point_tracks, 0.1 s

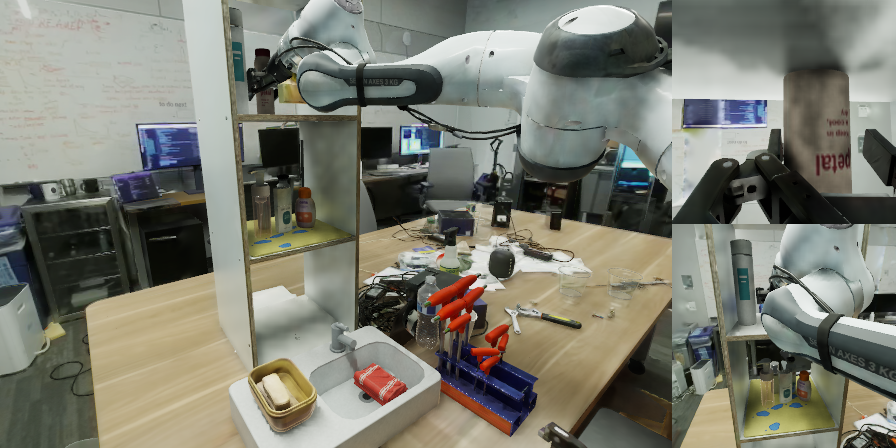R -188 -317 855, -60 22 77, -75 19 -63, 59. Camera 596, 0 -96 -28
0: (283.5, 69.8, 0.762)
1: (274.3, 97.8, 0.880)
2: (246.2, 96.2, 0.830)

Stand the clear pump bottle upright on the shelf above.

0: (284.4, 69.9, 0.763)
1: (275.1, 97.8, 0.881)
2: (247.3, 96.3, 0.832)
